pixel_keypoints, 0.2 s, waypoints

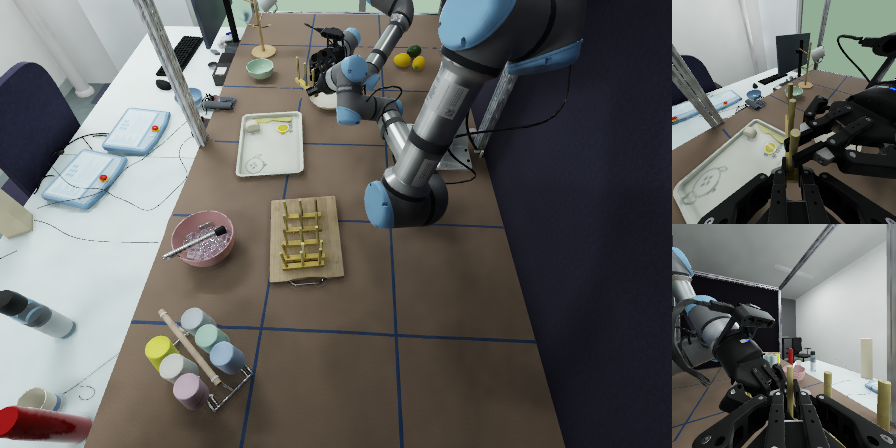R -78 -532 1241, -46 74 -49, -89 -37 28, 16. L -82 -499 1278, -45 -14 88, 80 -50 33, 18. Camera 1015, -1 -57 -82

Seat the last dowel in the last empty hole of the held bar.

R496253508484279510478276507 L492291500480299498476303502
